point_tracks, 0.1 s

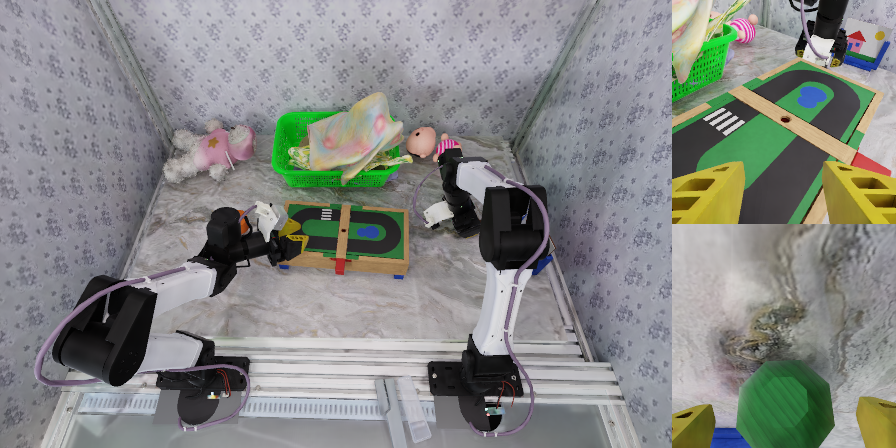R 357 -8 1013, 39 45 81, -21 -81 55, 69. L -83 22 857, 87 -22 45, 48 62 -62, 40. Camera 869, -1 -56 -83
0: (458.5, 199.5, 0.916)
1: (469.9, 234.2, 0.988)
2: (457.0, 208.6, 1.038)
10: (251.9, 245.8, 0.803)
11: (306.3, 241.4, 0.838)
12: (295.8, 225.2, 0.875)

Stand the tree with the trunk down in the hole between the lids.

0: (458.7, 201.7, 0.921)
1: (469.9, 235.7, 0.994)
2: (457.1, 210.1, 1.043)
10: (251.9, 245.8, 0.803)
11: (306.3, 241.3, 0.838)
12: (295.8, 225.2, 0.875)
